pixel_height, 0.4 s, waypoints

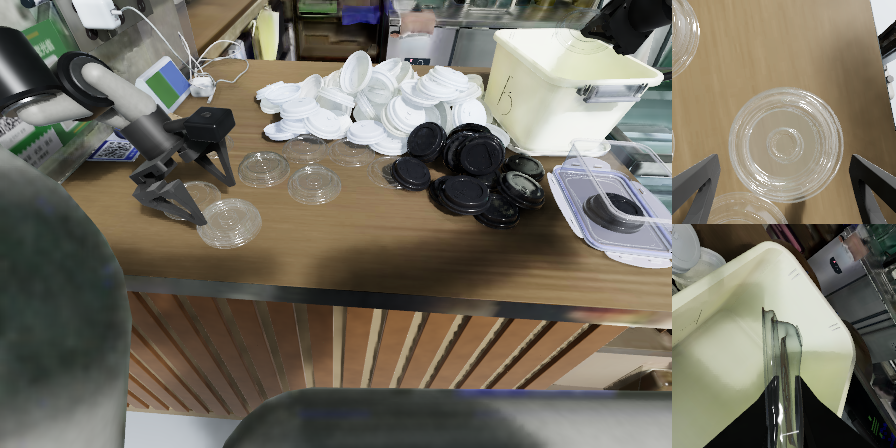R 434 170 631, -14 50 85, 60 -64 48, 10. L -173 316 359, 49 87 -12, -24 1 -97, 83. Base. Camera 373, 0 72 70, 100 -1 0

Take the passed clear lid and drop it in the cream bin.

R587031198497507506498 L218203050501500500499 B500500500
